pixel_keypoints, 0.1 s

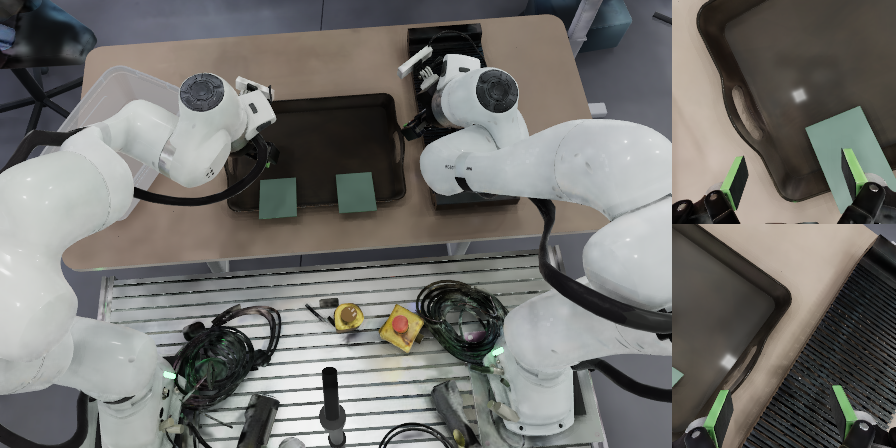R 184 -230 1266, -20 -7 98, 75 -66 10, 87. L -185 -139 1261, 6 19 98, 97 22 -10, 87. Camera 1327, -2 -41 -91

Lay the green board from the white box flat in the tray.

L416380509451421506401415503
